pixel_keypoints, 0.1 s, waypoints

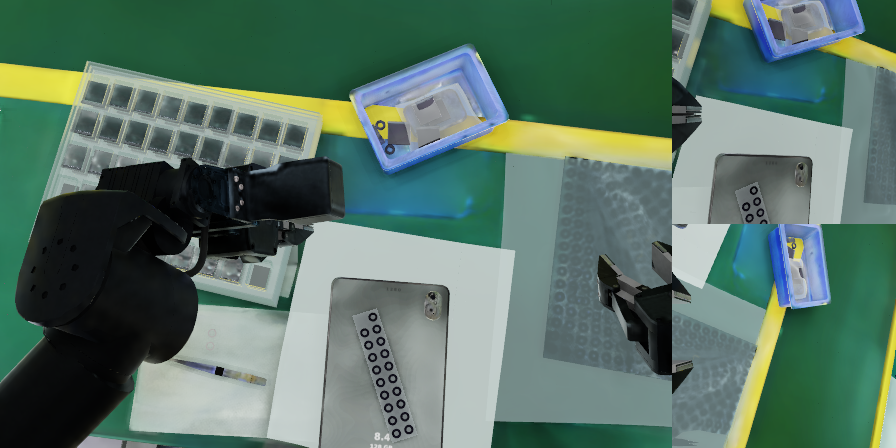R 274 39 768, -15 -44 89, 97 -23 5, 44. L -42 2 836, 48 12 87, 4 99 -15, 2. Camera 912, 0 -22 -97

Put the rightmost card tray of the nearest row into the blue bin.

R860673500763577500829552500 L513365526558362531551339526
